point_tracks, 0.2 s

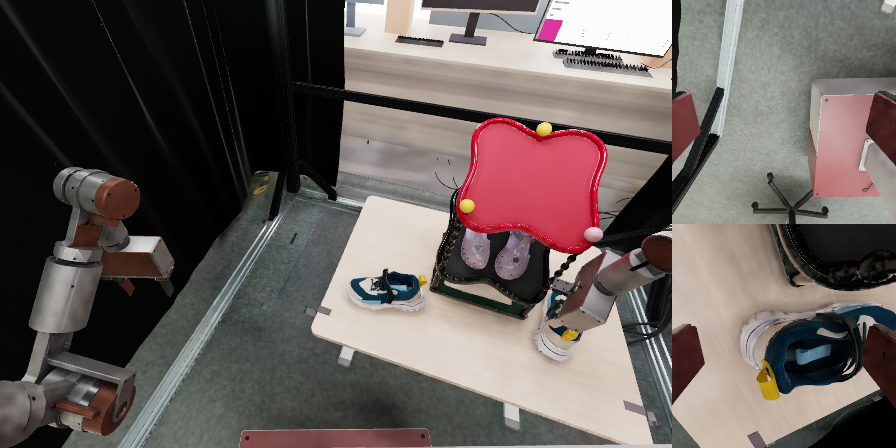R 518 193 737, 6 51 86, 64 -68 36, 80. L -428 150 734, -1 71 70, 100 2 0, 84. Base. Camera 830, 0 -69 -72
0: (593.9, 290.9, 0.634)
1: (552.2, 325.2, 0.719)
2: (568.8, 291.5, 0.755)
10: (126.0, 255.7, 0.649)
11: (172.0, 289.7, 0.734)
12: (126.7, 288.8, 0.734)
base: (0.000, 0.000, 0.000)

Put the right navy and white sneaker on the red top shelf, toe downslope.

0: (606.9, 289.3, 0.641)
1: (569.9, 330.4, 0.713)
2: (568.8, 291.3, 0.767)
10: (126.2, 255.6, 0.650)
11: (172.2, 289.7, 0.734)
12: (126.8, 288.8, 0.734)
base: (0.000, 0.000, -0.001)
